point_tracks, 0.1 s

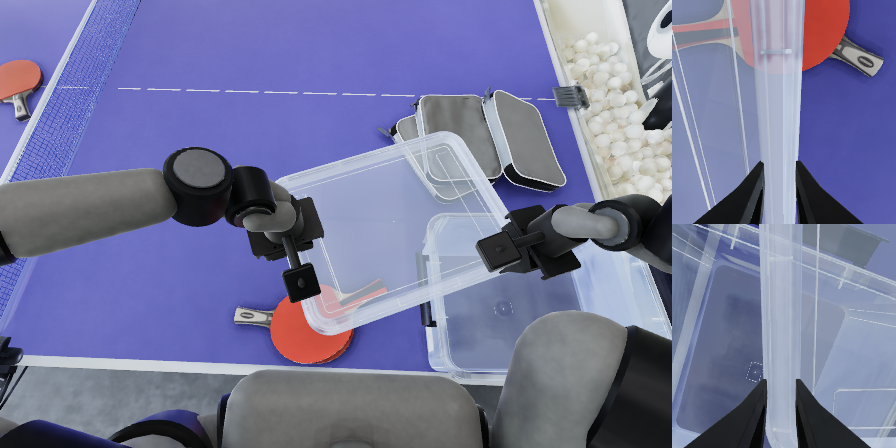R 268 64 565, -24 48 84, -32 -86 40, 17. L -73 40 579, 0 42 91, -94 30 -14, 19. Camera 775, 0 -42 -91
0: (562.2, 228.3, 0.464)
1: (509.7, 274.4, 0.557)
2: (497.7, 253.4, 0.572)
10: (280.4, 215.9, 0.470)
11: (279.7, 252.0, 0.576)
12: (302.4, 244.7, 0.581)

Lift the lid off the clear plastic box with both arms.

0: (533.2, 215.3, 0.470)
1: (484.3, 259.1, 0.566)
2: (477.6, 248.2, 0.574)
10: (253.7, 214.0, 0.468)
11: (263.6, 249.1, 0.575)
12: (275.3, 244.8, 0.578)
